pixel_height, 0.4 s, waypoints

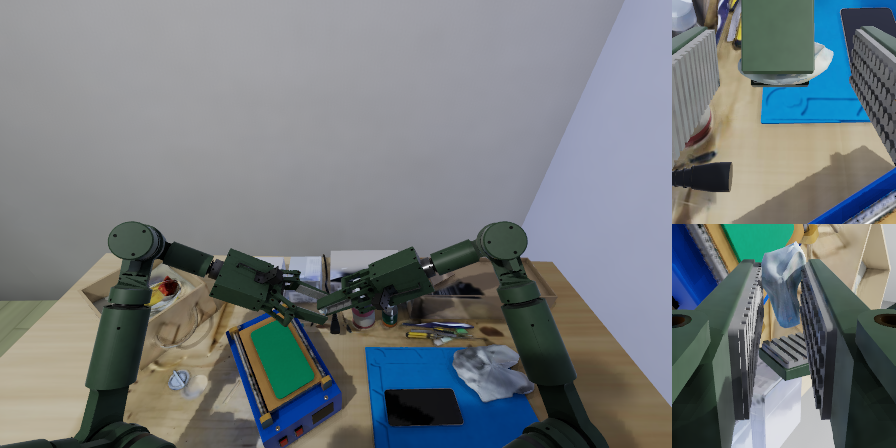R -23 497 394, -87 50 0, -50 -87 0, 15. L -36 498 392, 87 50 0, 0 1 -100, 51. Base. Camera 696, 0 59 81, 100 1 0

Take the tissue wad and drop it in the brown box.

R327306199500500500496 L321307199499499500494
